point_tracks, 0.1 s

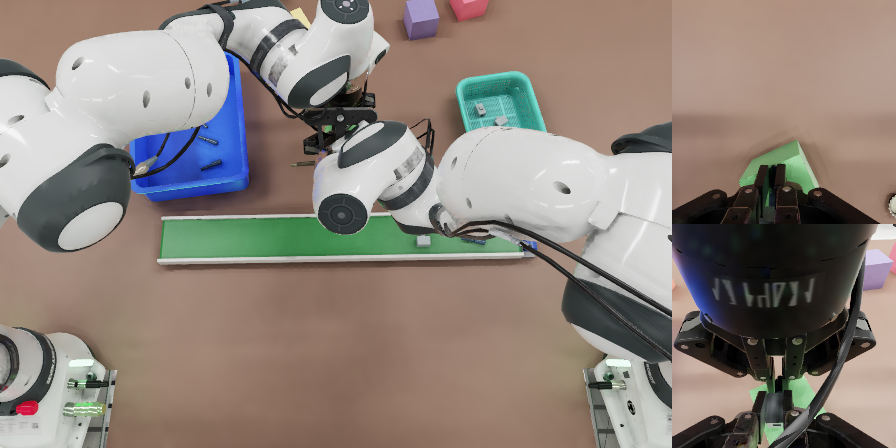R 8 -177 1074, -1 -47 88, 100 -2 0, 15. L 9 -205 1102, -1 28 96, 100 -3 2, 8. Camera 1038, -2 -34 -94
0: (341.3, 155.4, 0.968)
1: (331.2, 133.3, 1.074)
2: (349.0, 132.9, 1.074)
10: (342.0, 90.0, 0.987)
11: (347.6, 121.0, 1.102)
12: (333.7, 121.3, 1.102)

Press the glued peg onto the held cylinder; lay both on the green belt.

0: (341.8, 157.0, 0.971)
1: (335.3, 134.7, 1.077)
2: (345.9, 134.4, 1.077)
10: (341.3, 91.7, 0.991)
11: (346.5, 122.6, 1.106)
12: (336.5, 122.9, 1.106)
